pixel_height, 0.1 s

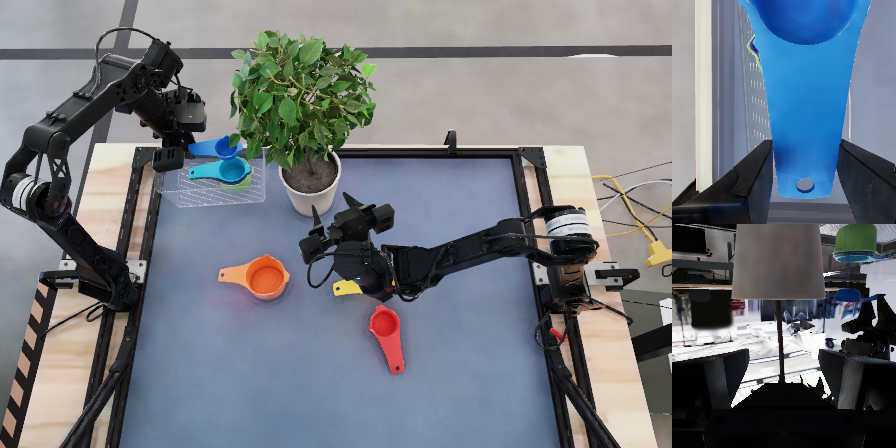R -4 840 426, -42 15 89, -90 0 -43, 62. L -303 883 579, 26 97 1, 6 0 -100, 31. Camera 1027, 1 91 42, 100 -1 0

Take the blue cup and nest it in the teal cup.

R332205186501502500501 L190149144500500500469
